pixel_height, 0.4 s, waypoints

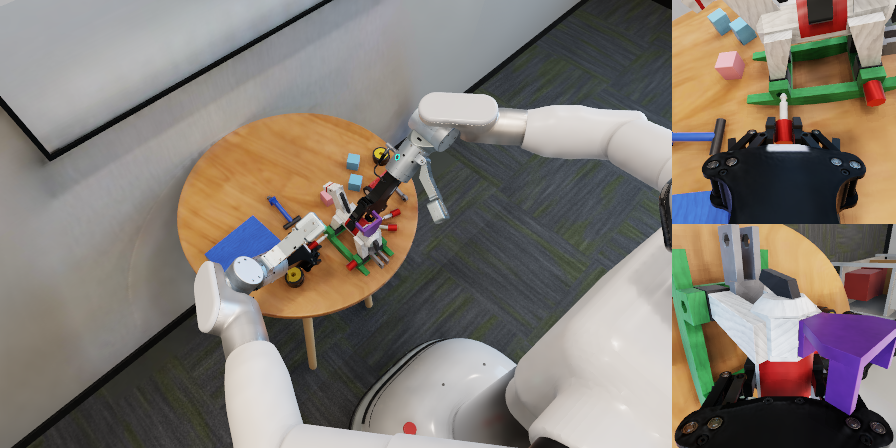R 53 841 492, -55 71 -45, -55 -70 -45, 40. L -48 884 459, 49 62 61, 64 23 -74, 16. Camera 932, 0 86 50, 100 0 0

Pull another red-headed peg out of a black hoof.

R359223091500500500460 L316280047484473484484
